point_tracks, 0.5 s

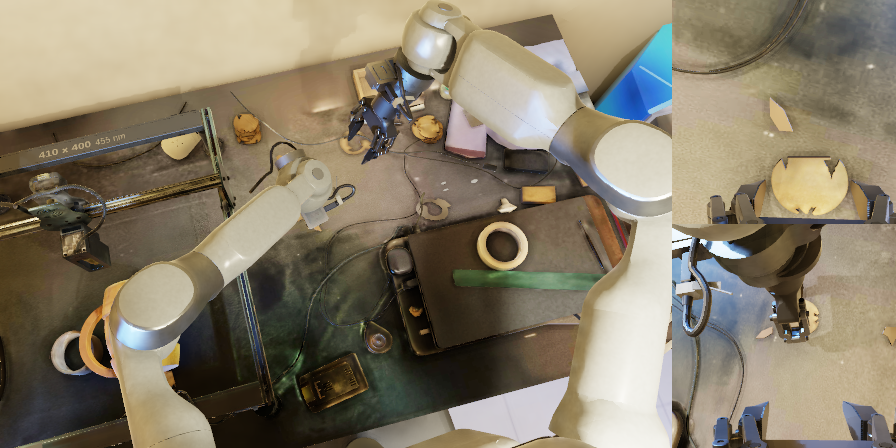R 43 -146 1064, -34 45 83, -45 -85 27, 58. L -89 -29 1222, -9 16 98, -87 47 -15, 68. Camera 1163, 0 -31 -95
0: (382.9, 111.2, 0.964)
1: (367.3, 165.5, 1.053)
2: (348.7, 133.3, 1.075)
10: (297.1, 200.3, 1.104)
11: (279.0, 220.2, 1.215)
12: (313.2, 201.9, 1.229)

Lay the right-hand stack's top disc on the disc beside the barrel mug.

0: (382.8, 111.2, 0.965)
1: (367.4, 165.7, 1.053)
2: (348.6, 133.1, 1.075)
10: (297.6, 199.7, 1.104)
11: (279.5, 219.6, 1.216)
12: (313.7, 201.4, 1.229)
